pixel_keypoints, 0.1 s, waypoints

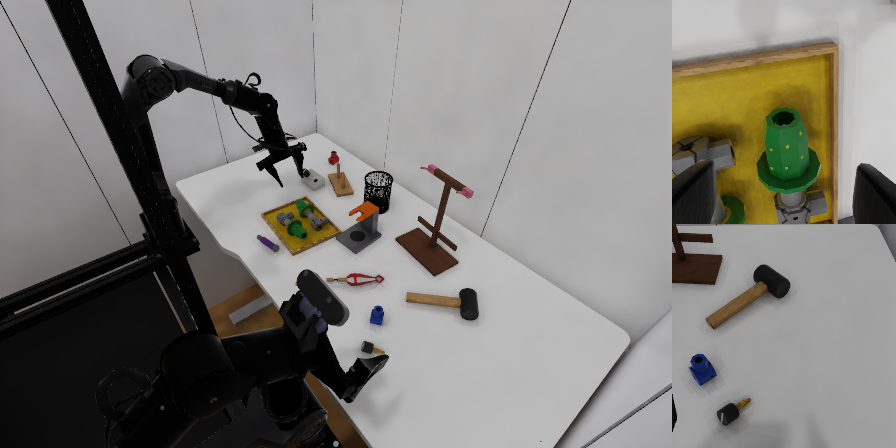R 24 152 494, 72 3 69, 58 53 -62, 100. L -131 -133 1021, 26 77 59, 87 -45 20, 58. Camera 696, 0 -75 -67

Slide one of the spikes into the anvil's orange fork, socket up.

L445381506469431504448446500
